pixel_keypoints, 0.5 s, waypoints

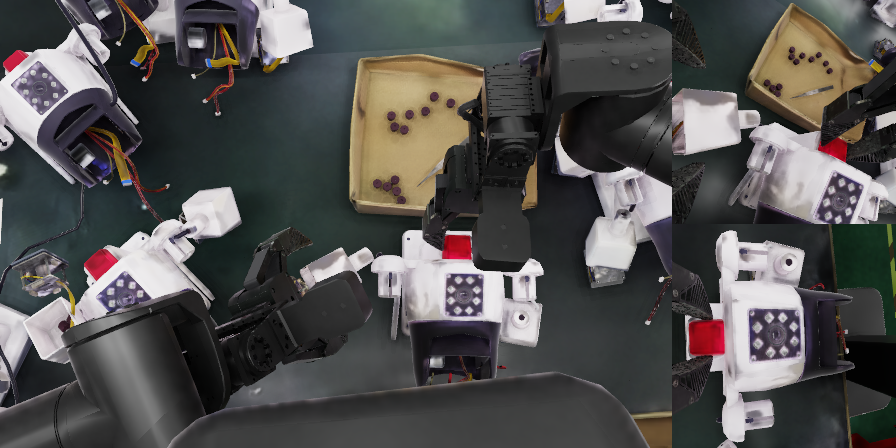R 151 24 837, -3 50 86, -100 -6 0, 36. L -11 61 816, 37 -26 89, 44 90 8, 83. Camera 979, 0 -18 -98

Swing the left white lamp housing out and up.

R643452501641531501607528501 L435638528505640518465524522
